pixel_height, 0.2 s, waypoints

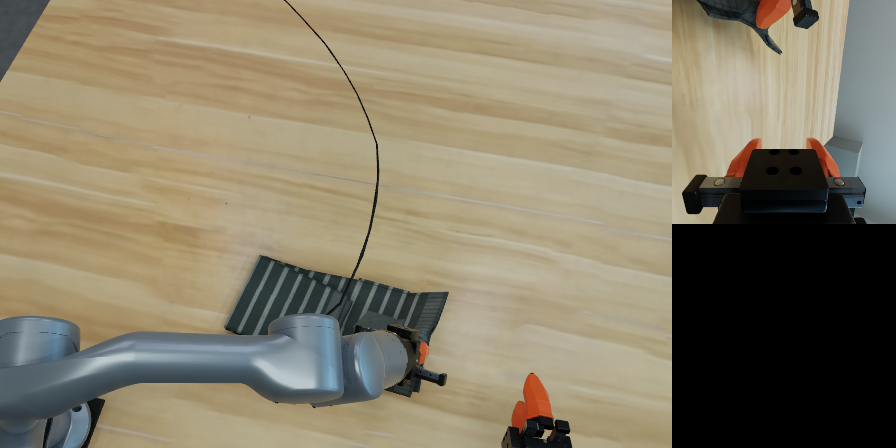R 236 734 80, 13 53 84, 9 -85 53, 45. L 112 794 148, 44 87 25, -88 35 33, 13. Camera 918, 0 92 39, 100 0 0

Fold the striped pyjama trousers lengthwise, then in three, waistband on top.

R527396184500500500501 L398335155496499488487
